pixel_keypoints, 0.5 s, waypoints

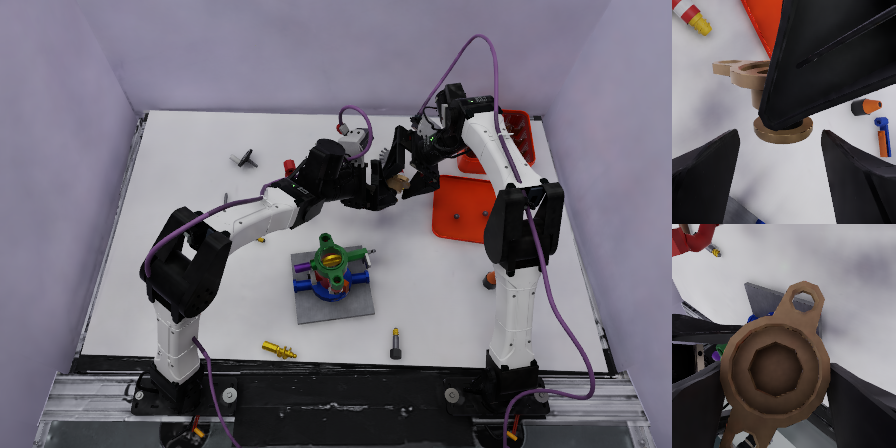R 126 -86 987, -66 35 66, 75 39 54, 68. L 97 -61 976, 77 -17 61, 63 18 -75, 59. Camera 965, 0 -51 -86

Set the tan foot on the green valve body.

R602405500551434511565448489 L510471512563461514539454508
